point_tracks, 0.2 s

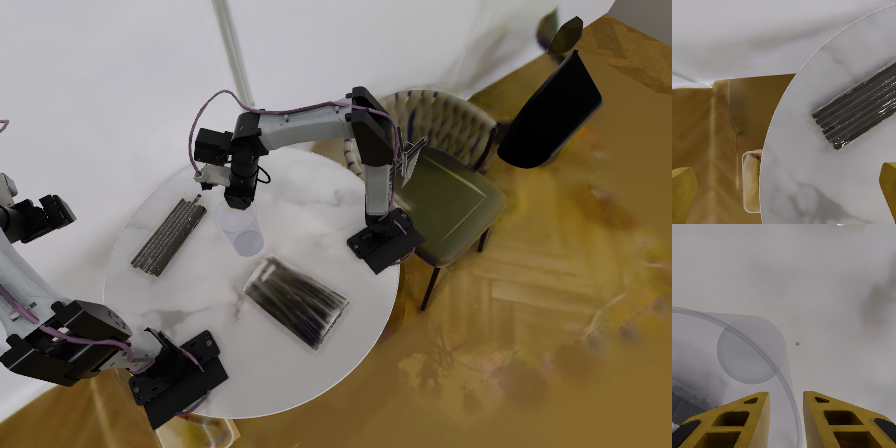R -245 -59 881, -31 49 82, 4 -85 53, 17. L -573 15 661, -27 15 95, 81 -51 31, 94. Camera 877, 0 -51 -86
0: (243.6, 171.8, 0.783)
1: (238.0, 206.8, 0.871)
2: (240.6, 195.0, 0.891)
10: (-6.6, 222.8, 0.547)
11: (66.8, 217.1, 0.679)
12: (2.4, 248.0, 0.643)

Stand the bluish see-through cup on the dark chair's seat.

0: (241.5, 173.5, 0.783)
1: (237.4, 207.4, 0.874)
2: (239.6, 196.5, 0.891)
10: (-6.6, 222.7, 0.547)
11: (66.7, 217.0, 0.679)
12: (2.4, 247.9, 0.643)
